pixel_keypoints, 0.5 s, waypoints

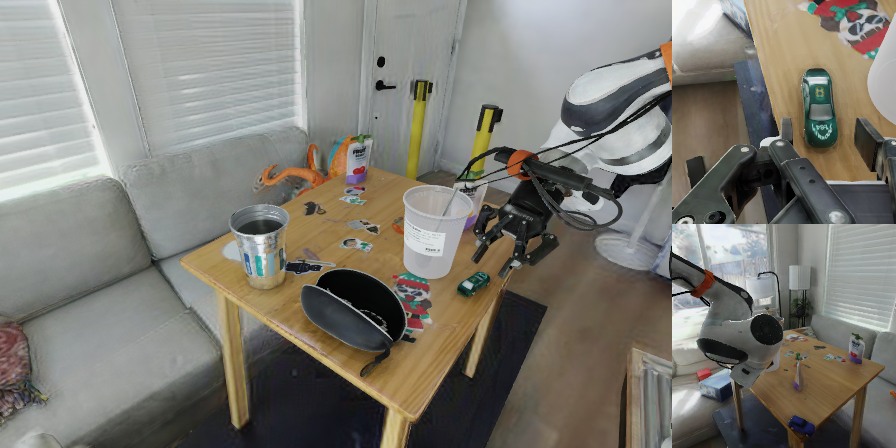R 269 72 666, -57 82 1, -60 -42 68, 50. Camera 441, 1 -85 -53

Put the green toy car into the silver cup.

R684488504665588501628556504
